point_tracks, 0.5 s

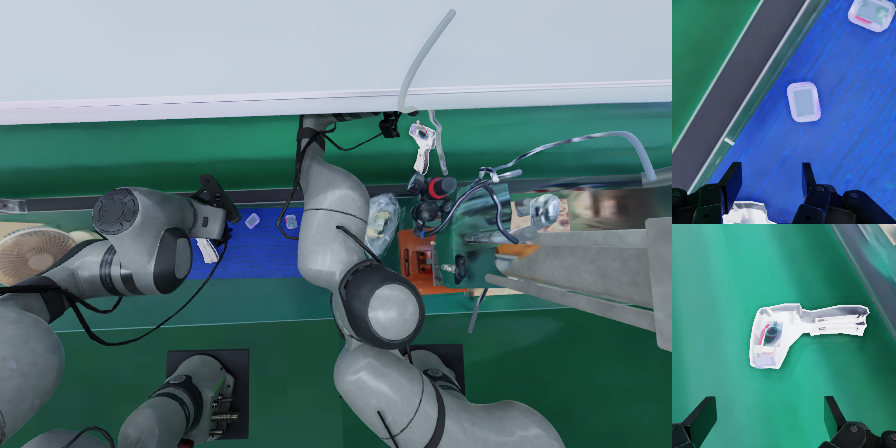R 185 -293 762, 47 18 86, -25 97 -7, 88. L -312 -4 734, 4 4 100, 58 82 -6, 54. Camera 797, 1 -8 -100
0: (388.1, 96.1, 0.659)
1: (405.1, 103.6, 0.766)
2: (396.2, 139.1, 0.759)
10: (198.5, 219.9, 0.614)
11: (230.1, 233.4, 0.732)
12: (215.3, 211.6, 0.736)

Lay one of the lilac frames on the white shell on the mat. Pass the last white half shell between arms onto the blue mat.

0: (400.4, 99.0, 0.681)
1: (416.7, 108.2, 0.788)
2: (405.0, 141.8, 0.780)
10: (230.4, 213.6, 0.629)
11: (255.7, 227.8, 0.747)
12: (237.4, 209.1, 0.750)
